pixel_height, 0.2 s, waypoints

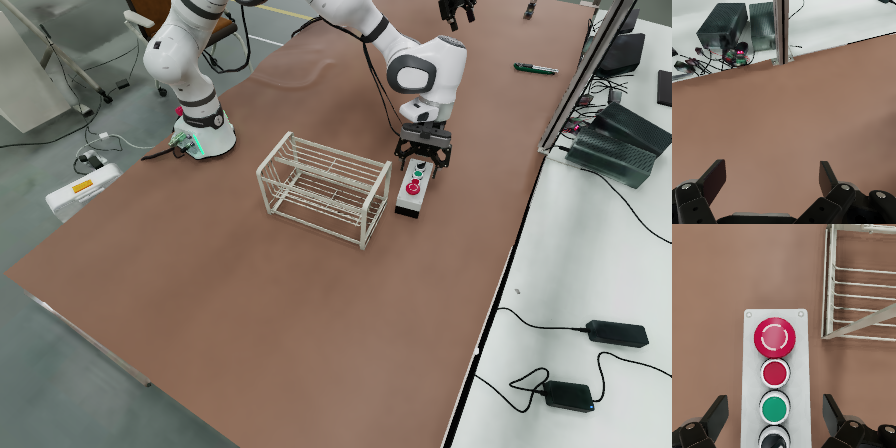R 223 759 732, -10 97 -24, -94 -1 34, 88. L 417 588 1239, 40 79 -46, -75 0 -66, 88. Camera 844, -1 81 59, 100 2 0

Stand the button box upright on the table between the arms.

R417176074500500500500
